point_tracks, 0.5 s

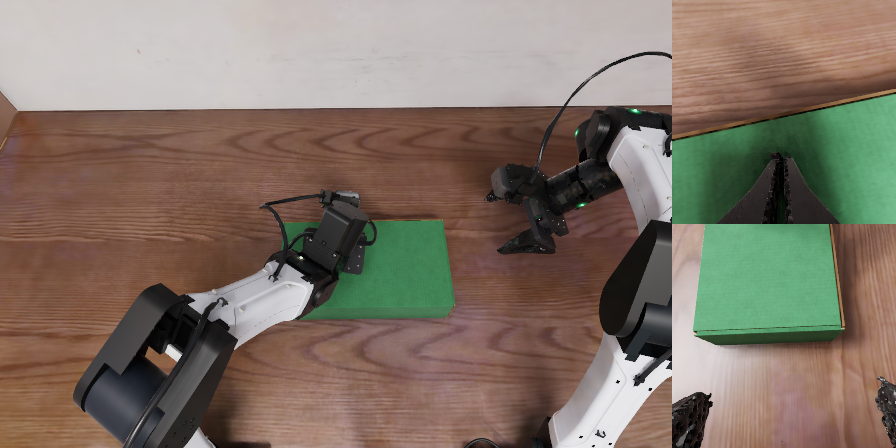R 270 -2 763, -64 40 66, -1 -86 51, 93. L 12 23 837, 19 -25 95, 97 17 -15, 0. Camera 818, -1 -50 -87
0: (570.2, 190.0, 0.684)
1: (506.6, 253.2, 0.734)
2: (493.2, 194.2, 0.792)
10: (329.3, 257.5, 0.723)
11: (348.1, 237.5, 0.835)
12: (337.3, 235.6, 0.838)

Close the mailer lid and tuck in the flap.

0: (570.5, 190.0, 0.684)
1: (506.8, 253.2, 0.735)
2: (493.5, 194.3, 0.792)
10: (312.6, 252.8, 0.686)
11: (343.9, 235.5, 0.796)
12: (315.9, 230.9, 0.804)
